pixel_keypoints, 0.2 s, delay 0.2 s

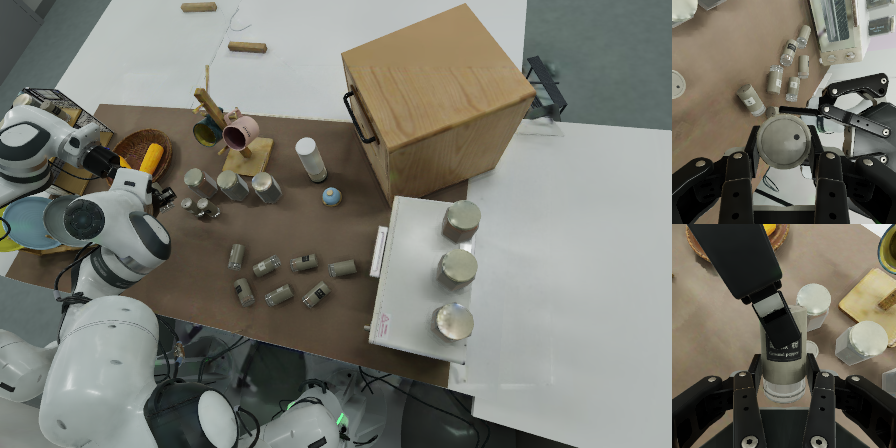R -480 -59 872, -14 -16 98, 85 -53 4, 44. L -504 -91 867, 82 52 25, 23 10 -97, 40. Camera 936, -17 -35 -92

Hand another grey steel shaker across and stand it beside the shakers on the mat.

R307488442315494450344469452 L280400499322438533325436488
